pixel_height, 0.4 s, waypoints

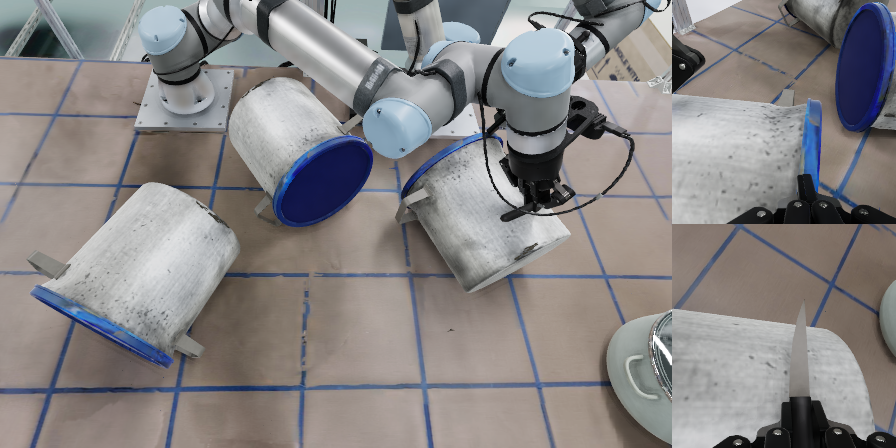R 393 540 365, 45 89 -5, 45 -28 -85, 17. L 349 531 534, -65 65 -40, -57 -5 82, 0. Camera 795, 5 87 49, 100 -6 0

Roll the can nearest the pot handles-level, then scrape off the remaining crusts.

R536202250498500504483 L496128261500501500501
